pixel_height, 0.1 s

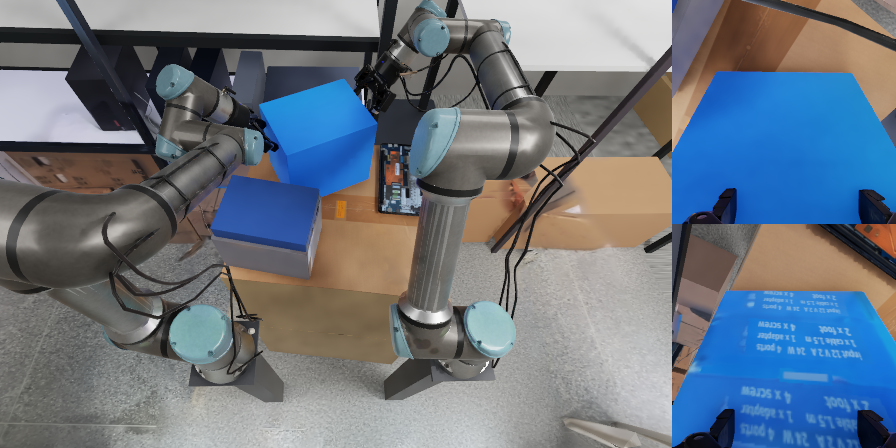R 87 754 839, -55 79 -27, 45 0 -90, 88. L -161 753 717, 54 79 27, -45 0 89, 87. Camera 983, 2 86 50, 100 -3 0

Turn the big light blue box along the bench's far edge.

R362112233500522500500 L270128234501522499499
